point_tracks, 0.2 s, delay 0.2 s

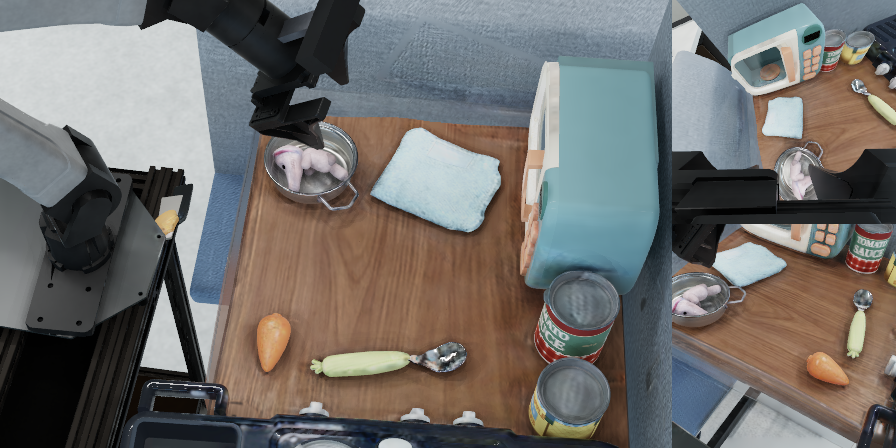R -11 -118 1098, 70 46 54, -32 88 -34, 74. Camera 941, 0 -56 -83
0: (237.6, 45.0, 1.033)
1: (339.8, 71.3, 1.114)
2: (310.5, 148.8, 1.082)

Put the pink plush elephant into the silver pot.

0: (230.5, 39.0, 1.020)
1: (338.7, 59.2, 1.096)
2: (310.4, 140.0, 1.069)
